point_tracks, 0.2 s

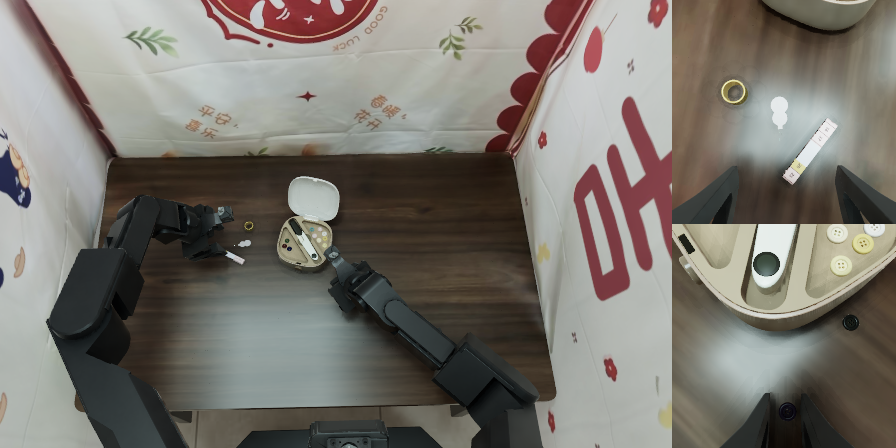R 7 127 1300, -38 -6 92, 74 -61 27, 19. L -257 36 1288, 49 26 83, 20 90 -40, 59. Camera 1254, 1 -40 -91
0: (361.8, 289.3, 1.189)
1: (332.7, 286.2, 1.294)
2: (345.5, 275.2, 1.305)
10: (182.1, 226.6, 1.188)
11: (222.6, 256.7, 1.272)
12: (218.2, 224.4, 1.303)

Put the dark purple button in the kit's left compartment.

0: (362.3, 290.0, 1.193)
1: (334.8, 286.2, 1.299)
2: (344.7, 277.7, 1.308)
10: (182.2, 226.4, 1.187)
11: (222.7, 256.7, 1.272)
12: (218.2, 224.2, 1.303)
